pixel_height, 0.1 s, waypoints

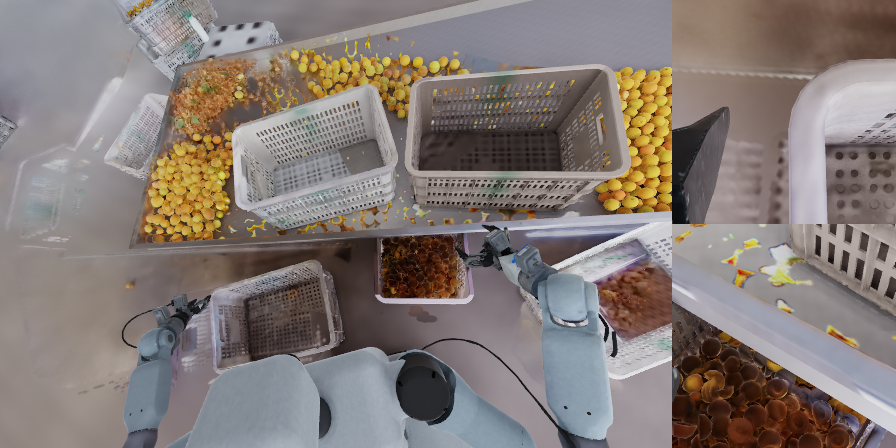R 168 894 263, -46 60 66, 82 -1 58, 101. L -866 1104 136, -13 81 57, 98 0 22, 67. Camera 1429, -23 91 34, 97 25 0

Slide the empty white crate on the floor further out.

L202299325500501500499
